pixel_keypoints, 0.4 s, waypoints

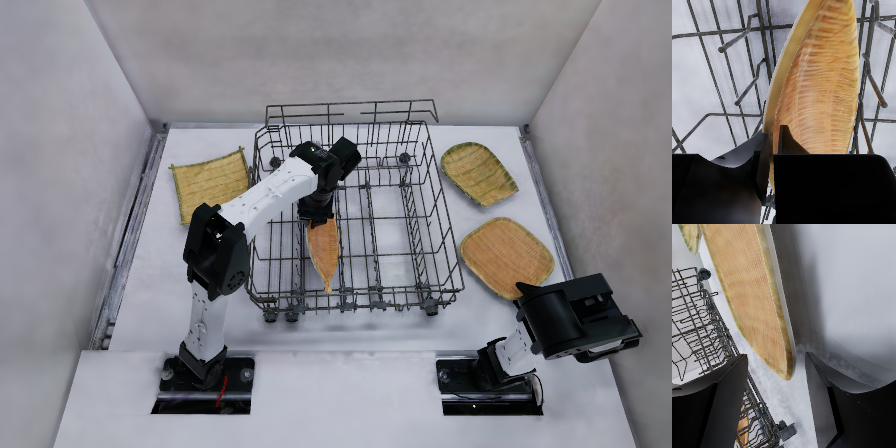R 443 167 974, -11 -48 87, 8 87 49, 46. L -62 -6 971, -17 23 96, 98 14 14, 7. Camera 952, 1 -53 -85

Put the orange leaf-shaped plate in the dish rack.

R707651514681583514676616513 L481485525481503524465500520
